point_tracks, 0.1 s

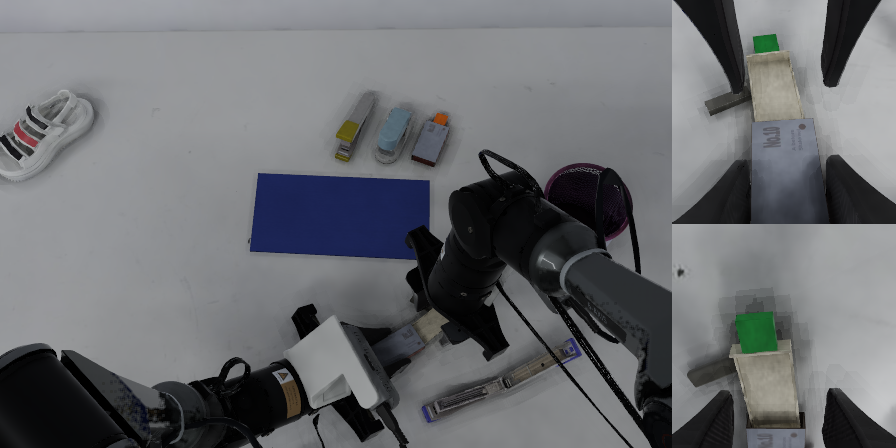R 105 98 880, -12 49 86, 51 78 -37, 37. L 52 134 884, 77 -19 61, 49 78 -38, 31. Camera 868, 0 -44 -90
0: (466.8, 267.1, 0.777)
1: (422.5, 296.8, 0.891)
2: (452.9, 341.8, 0.870)
10: (293.0, 388.2, 0.811)
11: (398.4, 374.1, 0.875)
12: (373.3, 332.9, 0.894)

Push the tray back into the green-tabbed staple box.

0: (468.6, 263.0, 0.768)
1: (437.0, 285.2, 0.887)
2: (472.3, 329.5, 0.866)
10: (296.6, 393.3, 0.809)
11: (400.5, 376.4, 0.874)
12: (378.7, 340.1, 0.891)
